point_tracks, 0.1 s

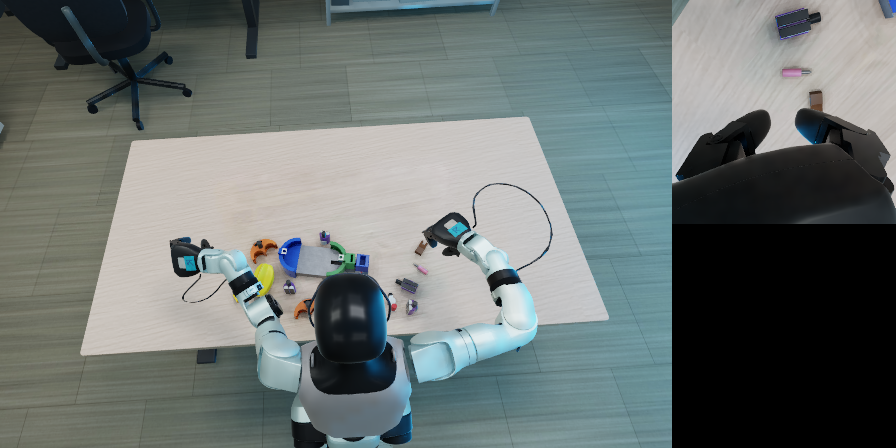R 273 64 1016, 2 48 88, -75 -57 33, 21, tips -11 68 126, -10 96 123, -47 42 56. L -382 50 1047, -9 -36 93, -98 -13 -14, 26, tips 11 64 126, 11 97 129, 46 40 54. Camera 1105, -2 -47 -88
0: (450.4, 226.6, 0.910)
1: (445.9, 252.6, 1.009)
2: (433.0, 243.5, 1.022)
3: (-0.011, 0.068, 0.126)
4: (-0.010, 0.096, 0.123)
5: (-0.047, 0.042, 0.056)
10: (183.1, 262.3, 0.936)
11: (186.9, 241.4, 1.044)
12: (204.3, 243.5, 1.050)
13: (0.011, 0.064, 0.126)
14: (0.011, 0.097, 0.129)
15: (0.046, 0.040, 0.054)

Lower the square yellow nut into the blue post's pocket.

0: (450.3, 226.7, 0.910)
1: (446.8, 253.3, 1.008)
2: (432.0, 242.9, 1.023)
3: (-0.011, 0.068, 0.125)
4: (-0.010, 0.095, 0.123)
5: (-0.047, 0.042, 0.055)
10: (183.1, 252.7, 0.932)
11: (190.6, 230.6, 1.041)
12: (209.8, 236.6, 1.046)
14: (0.011, 0.096, 0.129)
